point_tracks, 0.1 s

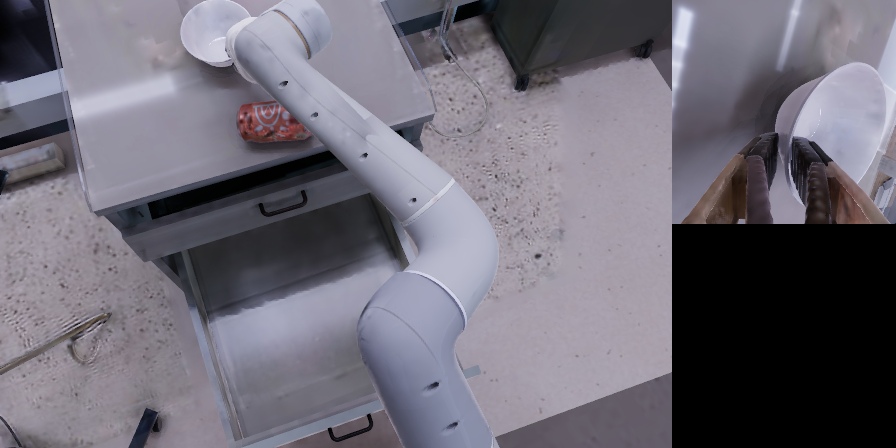R -170 -287 950, -40 -19 90, -49 -79 -38, 8. Camera 829, 0 -36 -93
0: (256.0, 50.5, 0.842)
1: (241.5, 64.3, 0.955)
2: (232.6, 49.8, 0.945)

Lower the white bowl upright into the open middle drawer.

0: (257.2, 49.8, 0.841)
1: (241.4, 61.4, 0.952)
2: (235.0, 50.9, 0.944)
